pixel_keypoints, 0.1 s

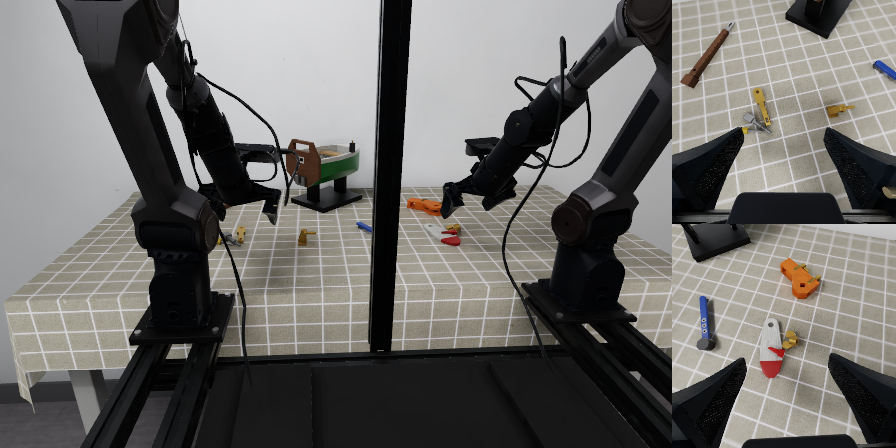R 271 -35 891, -23 57 79, 92 -14 37, 100. L -174 -17 847, 10 56 82, 98 8 -17, 100. Camera 375, 0 -93 -37

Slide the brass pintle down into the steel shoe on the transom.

R660417500 L401422511446496493393481511
